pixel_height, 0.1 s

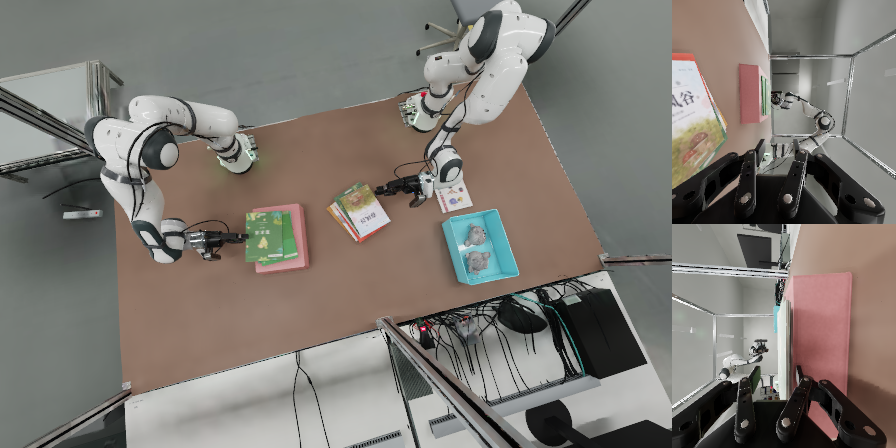R -400 1040 153, 99 15 8, -14 99 -2, 58. L 182 931 341, -98 0 -20, 0 -100 0, 46. Camera 1167, 0 98 20, 100 0 0

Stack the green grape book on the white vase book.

R247236139501502503485 L378190237500500500499
